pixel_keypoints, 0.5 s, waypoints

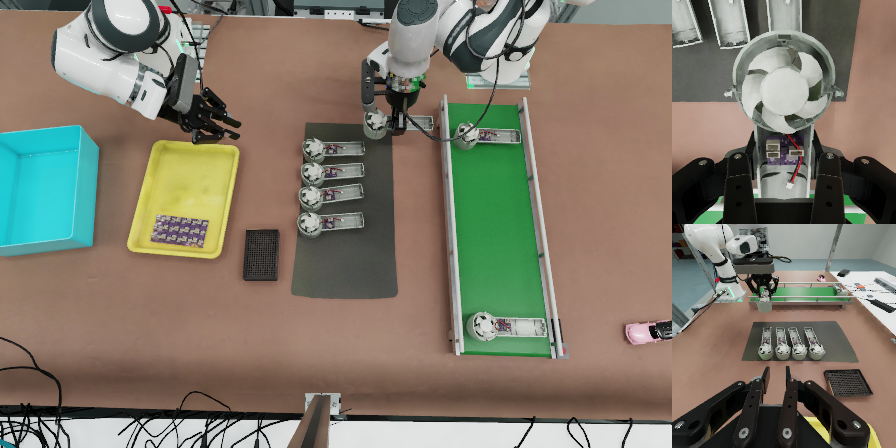R -234 -217 919, 74 24 62, -3 94 -33, 29. L 152 -253 1017, 3 34 94, 3 -94 34, 43. Camera 1039, 1 -32 -95

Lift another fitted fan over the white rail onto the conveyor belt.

R349327500400344501398376499 L640338472624374470625385483
